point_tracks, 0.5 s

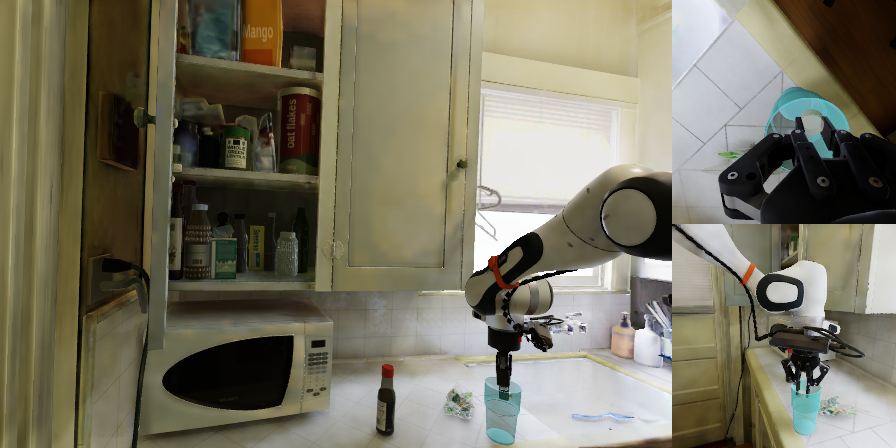R 428 429 826, -1 100 -3, -51 -3 -86, 26. Camera 529, 5 -100 0
0: (504.0, 344.8, 0.830)
1: (504.7, 388.8, 0.846)
2: (503.6, 396.3, 0.806)

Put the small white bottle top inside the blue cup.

0: (502.7, 348.0, 0.836)
1: (502.6, 392.9, 0.845)
2: (502.1, 397.0, 0.824)
